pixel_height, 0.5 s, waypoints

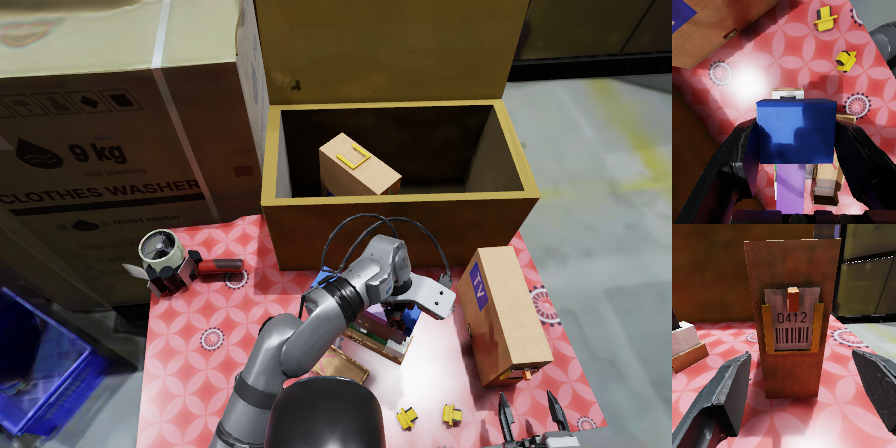R 342 797 147, -5 -1 100, 100 -1 5, 79. L 123 699 267, 29 94 -16, -49 0 -87, 52. Camera 899, 0 83 55, 100 0 0

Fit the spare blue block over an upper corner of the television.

R524400098499499502501 L407315200500500500459
